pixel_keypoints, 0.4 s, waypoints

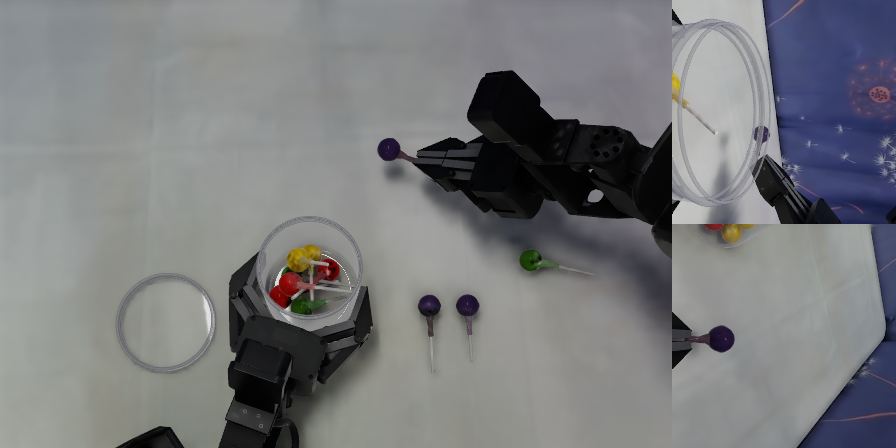R 98 -60 847, -69 -9 72, 38 -89 25, 3. L -20 43 834, 32 -84 44, 94 32 -9, 99. Camera 862, 0 -29 -96

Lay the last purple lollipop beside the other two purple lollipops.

R679532477593471491606455488 L437729500527588501433540499
